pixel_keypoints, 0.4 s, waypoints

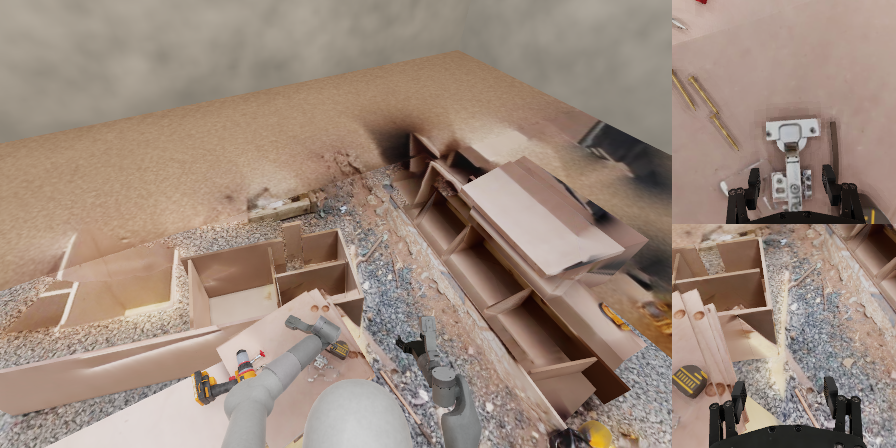R 252 384 1162, -12 -19 98, 99 -8 11, 70. L -86 499 1338, -23 59 78, 47 -63 62, 60. Camera 1403, 2 -69 -72

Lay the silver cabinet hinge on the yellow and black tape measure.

L485681517484681518473711514
